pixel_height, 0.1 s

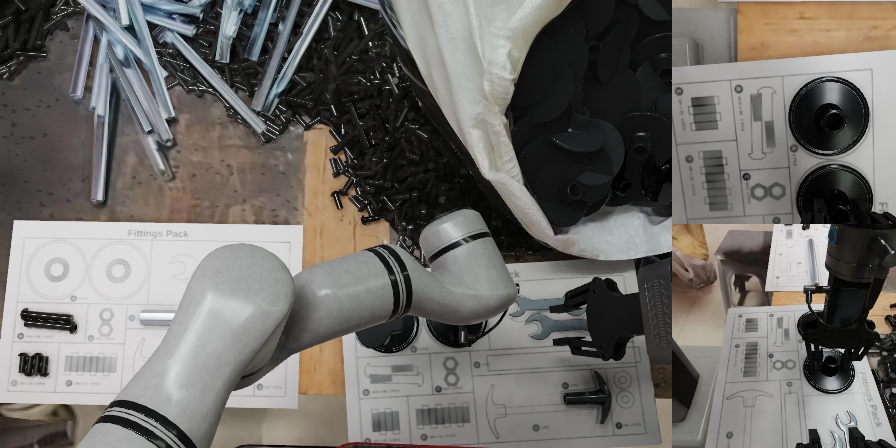R 261 947 112, -58 81 -2, -5 -1 100, 30. L 148 996 131, 13 99 -1, 1 0 100, 30. Camera 1034, 0 97 24, 100 0 0

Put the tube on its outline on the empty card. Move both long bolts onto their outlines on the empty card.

R546324084501500500501 L460314045500500500501
